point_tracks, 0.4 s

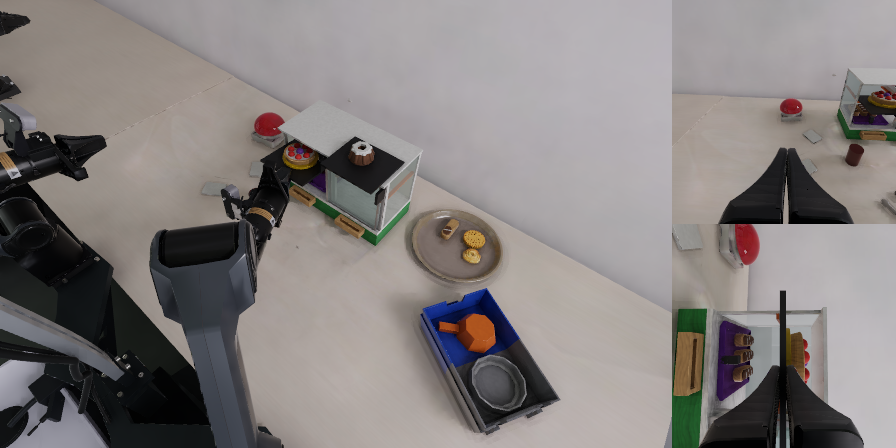R -110 -106 789, 24 -70 67, 4 -68 -73, 5. L -459 -157 710, 60 -46 66, 79 49 -38, 0. Camera 698, 0 -63 -78
0: (263.5, 212.9, 0.709)
1: (284.7, 179.0, 0.798)
2: (284.1, 169.9, 0.780)
10: (25.0, 164.5, 0.631)
11: (99.8, 144.6, 0.706)
12: (94.2, 140.4, 0.714)

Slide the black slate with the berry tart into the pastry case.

0: (279.7, 203.5, 0.739)
1: (298.4, 168.4, 0.822)
2: (297.8, 161.5, 0.806)
10: (24.9, 164.5, 0.631)
11: (99.7, 144.5, 0.706)
12: (94.0, 140.3, 0.714)
